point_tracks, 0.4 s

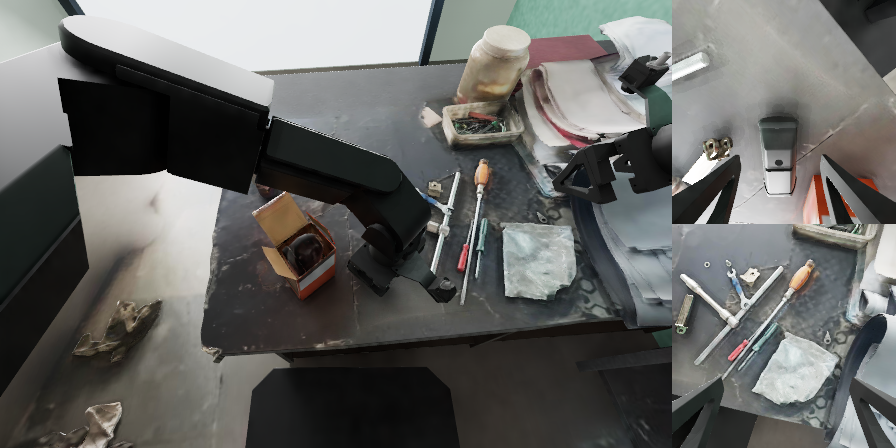R 349 -68 405, -12 11 99, 95 -28 15, 99. L 79 82 514, 1 51 86, -68 63 -37, 62. Base. Camera 547, -2 -50 -86
0: (714.6, 139.7, 0.287)
1: (556.3, 185.6, 0.396)
2: (628.4, 162.9, 0.414)
10: (392.1, 239.3, 0.411)
11: (366.4, 288.9, 0.499)
12: (396.3, 256.0, 0.529)
base: (0.000, 0.000, 0.000)

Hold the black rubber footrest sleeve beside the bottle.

0: (714.6, 139.7, 0.287)
1: (556.4, 185.6, 0.396)
2: (628.4, 163.0, 0.414)
10: (389.0, 237.8, 0.413)
11: (364.0, 287.2, 0.501)
12: (393.7, 254.3, 0.531)
